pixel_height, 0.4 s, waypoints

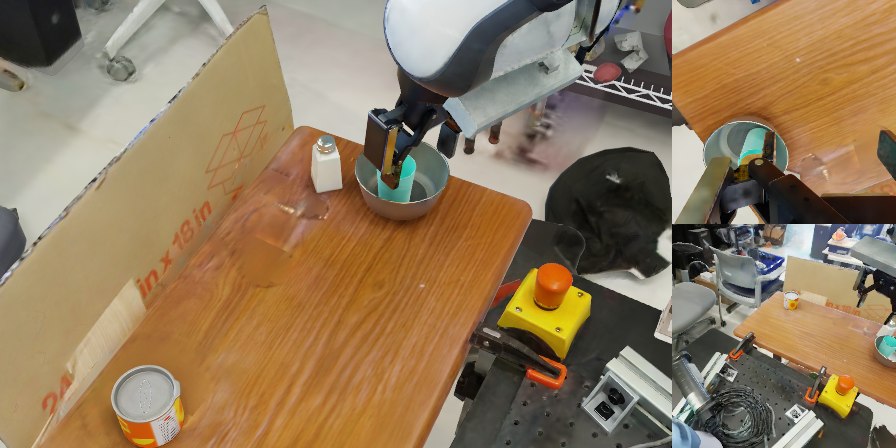R 86 618 624, -7 100 1, -78 -5 -63, 76. Camera 798, 0 75 66, 100 0 0

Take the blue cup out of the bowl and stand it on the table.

R397137114498510491499
